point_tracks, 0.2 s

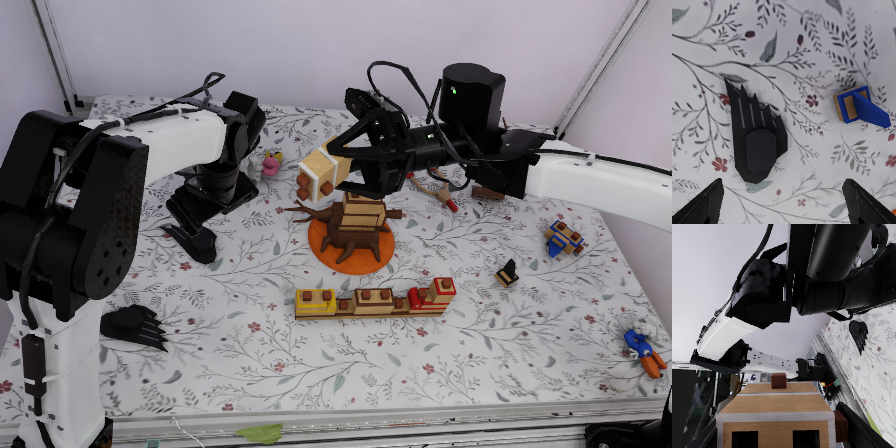R -2 -76 599, -96 21 -18, -7 43 90, 74. L -210 -16 787, -29 40 87, 71 -53 47, 85. Camera 699, 15 -62 -77
0: (421.3, 148.3, 0.620)
1: (337.1, 143.5, 0.556)
2: (332.0, 183.8, 0.641)
10: (216.0, 180.6, 0.682)
11: (236.6, 199.1, 0.812)
12: (184.8, 231.3, 0.762)

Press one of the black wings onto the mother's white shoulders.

0: (421.3, 148.4, 0.620)
1: (336.7, 146.7, 0.562)
2: (332.3, 181.4, 0.635)
10: (210.4, 190.4, 0.685)
11: (228.1, 211.8, 0.813)
12: (175.4, 242.4, 0.757)
